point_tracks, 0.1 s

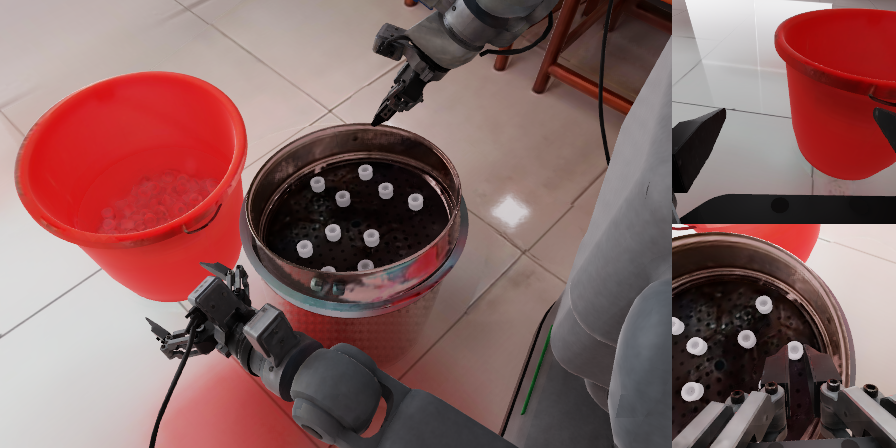R 64 -162 914, -48 45 75, 30 -73 62, 12. L -222 91 810, -76 -31 57, 60 -68 42, 101. Camera 1078, 0 -57 -82
0: (423.4, 69.2, 0.823)
1: (374.5, 125.7, 0.904)
2: (379.9, 112.7, 0.924)
10: (231.3, 326.2, 0.741)
11: (204.5, 259.0, 0.835)
12: (141.1, 323.6, 0.784)

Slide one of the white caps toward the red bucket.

0: (409.3, 84.6, 0.804)
1: (364.7, 142.2, 0.888)
2: (371.0, 128.7, 0.908)
